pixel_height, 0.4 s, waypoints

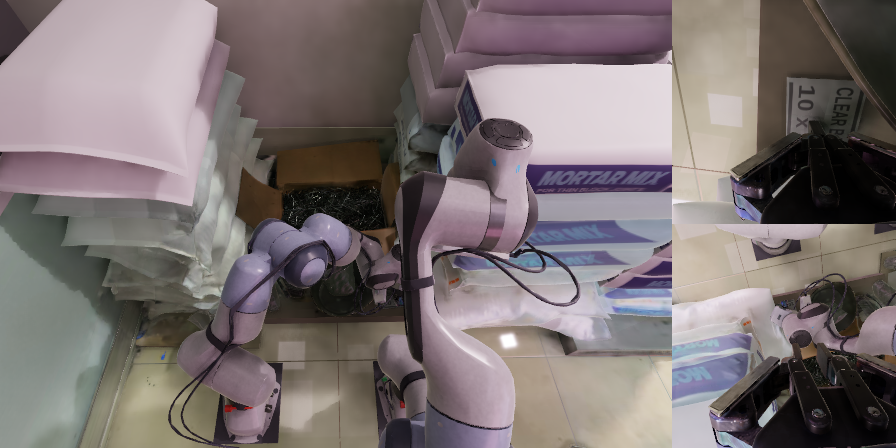R 233 658 384, 1 100 9, -99 0 15, 24. L 254 1292 495, 9 99 -5, -13 6 99, 0. Camera 1379, 1 84 54, 100 -2 0

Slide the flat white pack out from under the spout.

R438241721500500500501 L391307074500499505500
